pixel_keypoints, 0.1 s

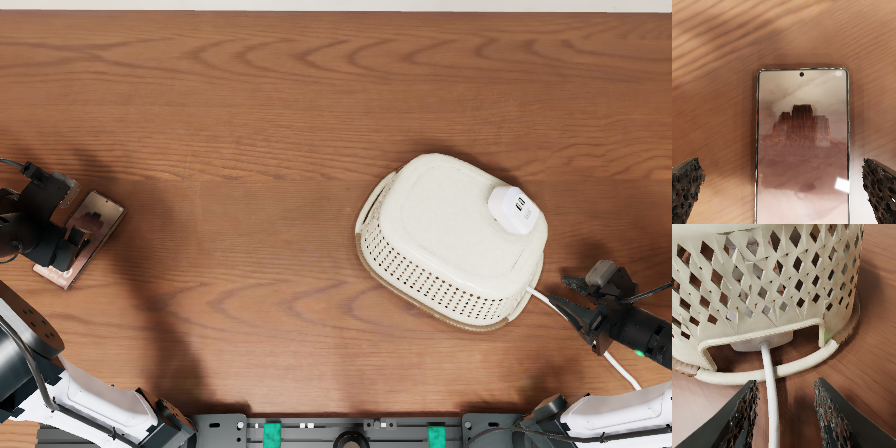R 344 102 858, -63 -37 68, 68 -69 25, 34. L -429 1 880, 19 -13 97, 87 48 -10, 92. Camera 893, 1 -32 -95

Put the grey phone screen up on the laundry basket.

R800658500712620499734580501 L186530533272541524215492532
